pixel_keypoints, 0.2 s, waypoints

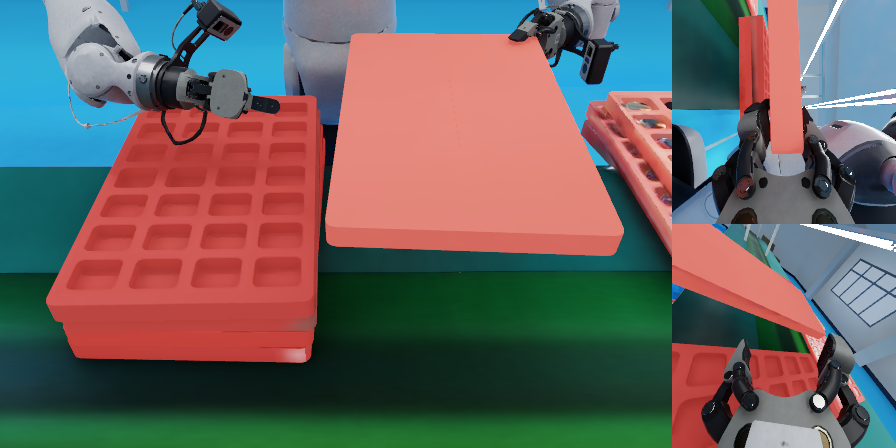R -98 -163 754, 95 21 -25, -27 7 -96, 99. L 296 -287 934, -74 44 -51, -1 -77 -64, 34. Camera 602, 0 -76 -64

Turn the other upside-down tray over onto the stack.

R357305500450339507420299500 L716215496676234508674251485
